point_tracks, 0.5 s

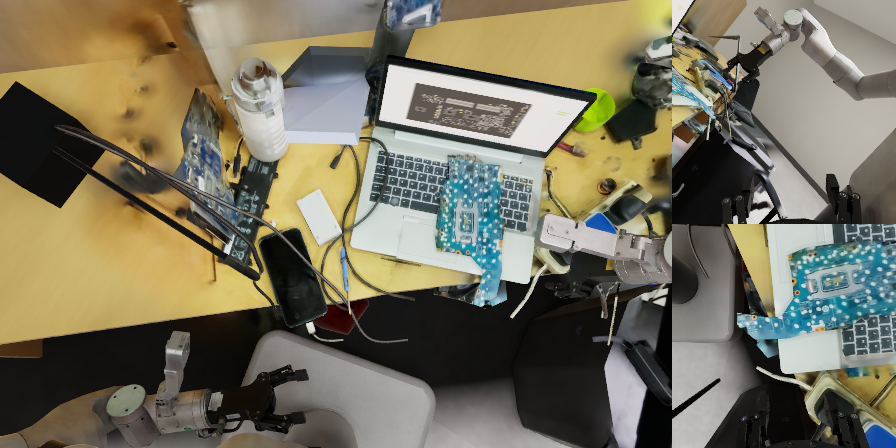R 351 69 889, -32 13 94, 28 -94 22, 52. L -57 256 843, 98 -17 -12, -1 55 -83, 70. Camera 1000, 0 -24 -97
0: (620.9, 263.4, 0.777)
1: (555.7, 290.2, 0.881)
2: (564.4, 246.4, 0.897)
10: (220.3, 406.3, 0.857)
11: (295.2, 421.6, 0.805)
12: (299.2, 372.6, 0.880)

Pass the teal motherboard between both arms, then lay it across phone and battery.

0: (600.5, 252.1, 0.782)
1: (551.7, 287.3, 0.888)
2: (545.0, 242.5, 0.902)
10: (220.3, 406.3, 0.857)
11: (295.3, 421.6, 0.805)
12: (299.3, 372.7, 0.880)
